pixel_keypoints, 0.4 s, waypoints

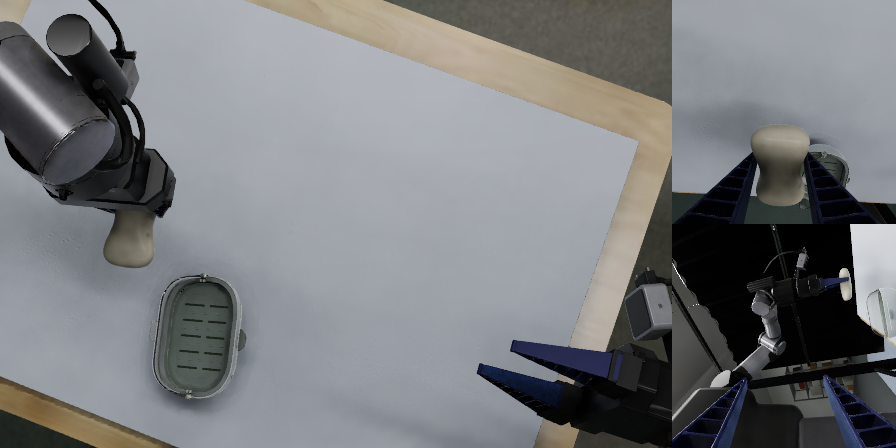R 142 113 863, -92 -37 -7, -22 36 90, 76. L -203 -17 1044, 11 23 97, 99 8 -13, 47. Camera 1125, 0 -19 -98

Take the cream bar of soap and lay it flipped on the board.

R796778500691679497647723502 L265433541314477542268470535
